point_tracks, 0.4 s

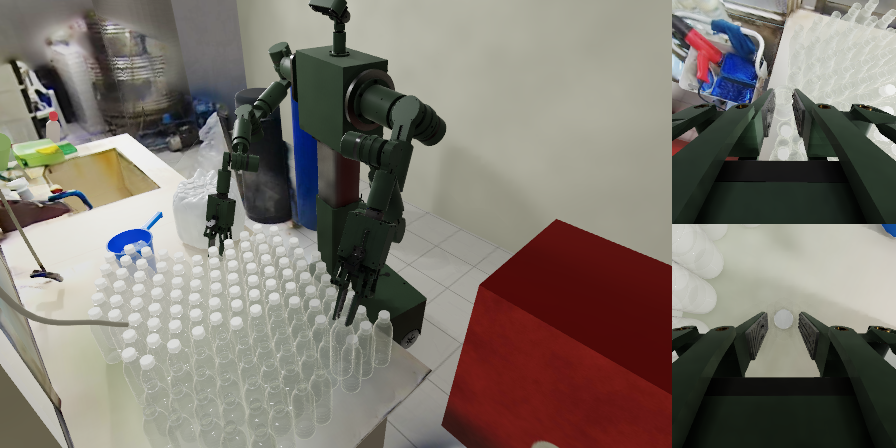R -424 111 1434, -18 94 29, -85 -30 44, 39. L 17 191 847, -27 95 15, -84 -31 45, 21. Base. Camera 945, 0 -83 -56
0: (219.4, 223.5, 1.399)
1: (222.2, 258.2, 1.421)
2: (210.2, 252.6, 1.447)
10: (360.1, 261.5, 0.829)
11: (335.8, 311.3, 0.856)
12: (352.5, 319.3, 0.838)
base: (0.000, 0.000, 0.000)

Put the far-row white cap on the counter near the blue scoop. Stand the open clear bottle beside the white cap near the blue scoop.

0: (220.1, 217.1, 1.393)
1: (223.2, 252.1, 1.415)
2: (210.5, 246.4, 1.442)
10: (360.4, 252.2, 0.816)
11: (336.8, 303.6, 0.841)
12: (351.4, 310.5, 0.826)
